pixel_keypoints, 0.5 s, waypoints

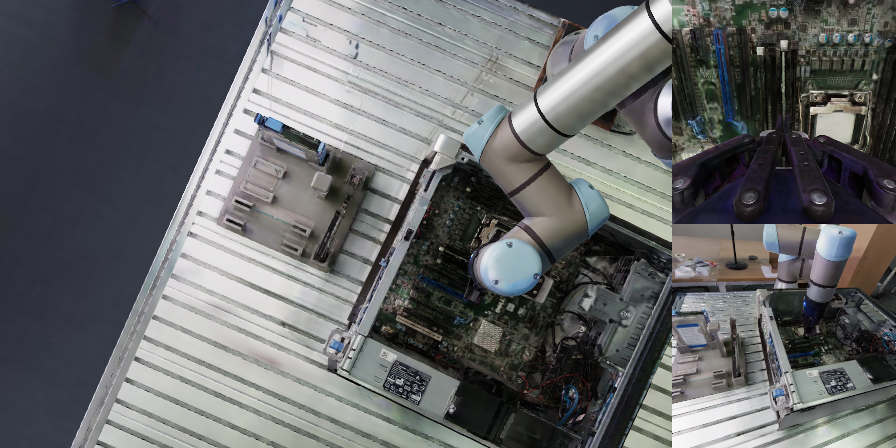R 248 74 1429, 4 6 100, 43 -90 4, 1. Camera 1494, 0 -4 -100

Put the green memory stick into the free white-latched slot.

R655563501643571501647558501
